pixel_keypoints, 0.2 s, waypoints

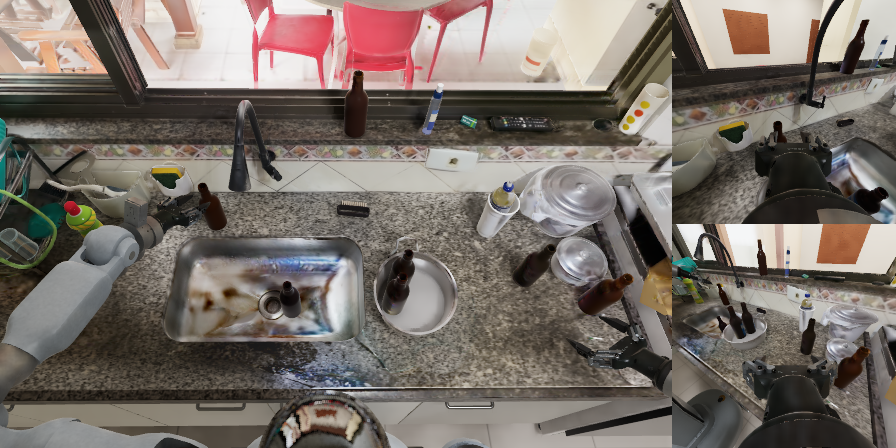R 562 235 966, -42 -30 85, 86 -42 28, 102. L -367 -64 1136, 35 -40 85, 91 35 -21, 55. Camera 1151, 1 -52 -85

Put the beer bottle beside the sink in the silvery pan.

L332488508374469507349454508
